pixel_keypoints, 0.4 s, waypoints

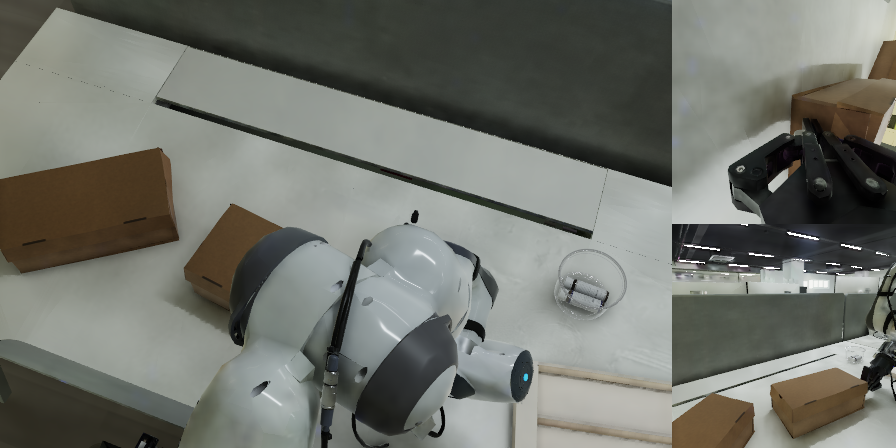R 27 209 1284, -66 1 75, -57 -65 -49, 0. Camera 1253, 0 -50 -86

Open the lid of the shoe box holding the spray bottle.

R566697497518690498509677496
